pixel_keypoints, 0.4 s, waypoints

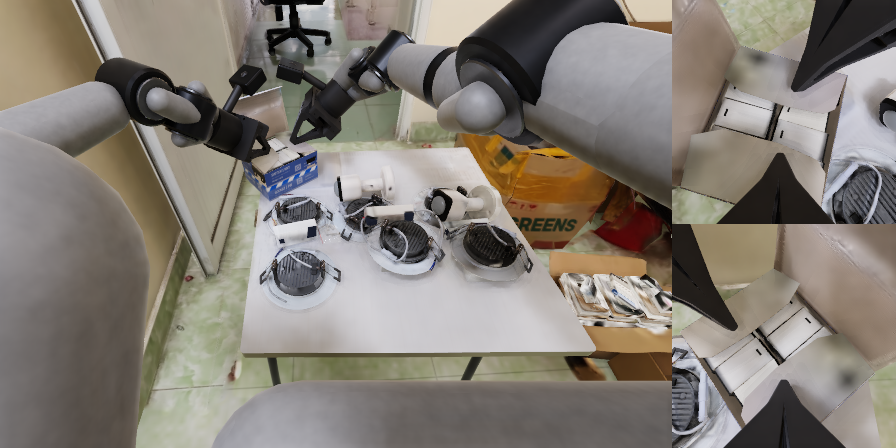R -77 -164 639, -70 52 48, -2 -68 73, 0. L -129 -137 606, 44 8 89, 82 38 -44, 0. Base. Camera 439, 0 -69 -72

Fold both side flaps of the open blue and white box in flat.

R502311504458381505459373504 L384358514437393511429388511 B500500500
